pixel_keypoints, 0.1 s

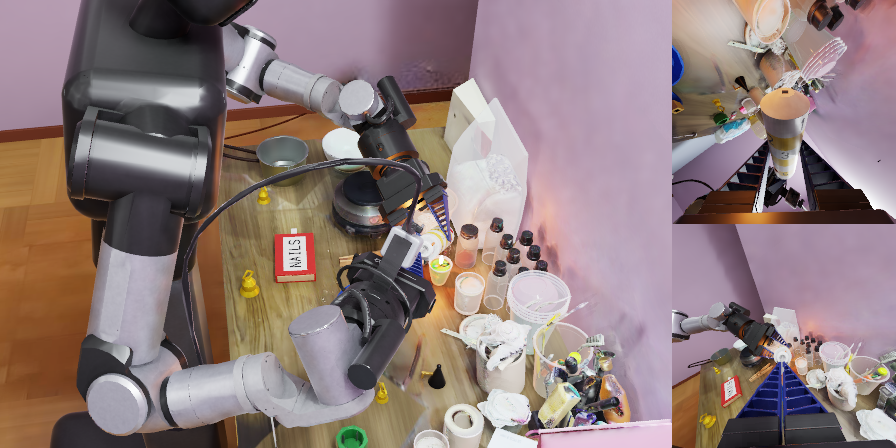R 115 46 1169, 42 -47 77, 88 44 -21, 4. L 165 32 1328, 42 84 -35, 80 -52 -29, 40. Camera 1110, 0 -74 -67

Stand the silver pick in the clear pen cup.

R542623471568549473580558474 L568439501605525505595534497
